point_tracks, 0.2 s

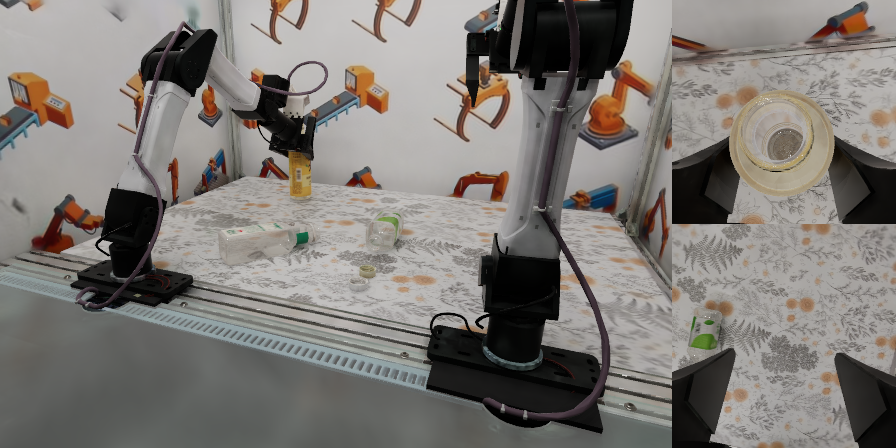R 306 -233 798, 13 39 91, 98 6 -17, 94. L -102 -199 1217, 37 14 92, 91 15 -39, 71. Camera 358, 0 -94 -34
0: (517.9, 48.7, 0.688)
1: (469.8, 97.7, 0.807)
2: (534.3, 98.6, 0.788)
10: (278.7, 139.5, 1.107)
11: (314.1, 154.6, 1.199)
12: (285.8, 152.0, 1.235)

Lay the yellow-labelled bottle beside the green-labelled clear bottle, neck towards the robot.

0: (517.9, 48.7, 0.688)
1: (469.9, 97.7, 0.807)
2: (534.2, 98.6, 0.788)
10: (278.9, 139.2, 1.108)
11: (313.4, 153.4, 1.202)
12: (287.1, 151.0, 1.235)
